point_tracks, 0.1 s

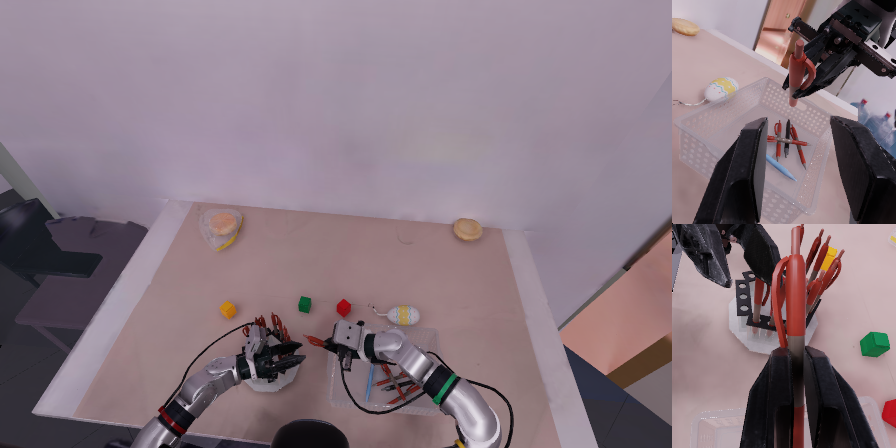R -18 276 816, -83 16 54, 19 -81 55, 8. L -83 289 804, 95 -20 22, 28 37 -89, 36. Camera 991, 1 -69 -73
0: (374.3, 345.7, 0.751)
1: (326.7, 350.7, 0.808)
2: (329.2, 338.6, 0.823)
10: (245.5, 367.2, 0.778)
11: (301.5, 360.5, 0.779)
12: (296.9, 343.6, 0.828)

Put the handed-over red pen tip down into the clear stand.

0: (374.2, 345.6, 0.751)
1: (327.0, 349.0, 0.810)
2: (328.7, 340.3, 0.821)
10: (248.5, 362.8, 0.776)
11: (304.4, 355.5, 0.779)
12: (300.2, 340.4, 0.824)
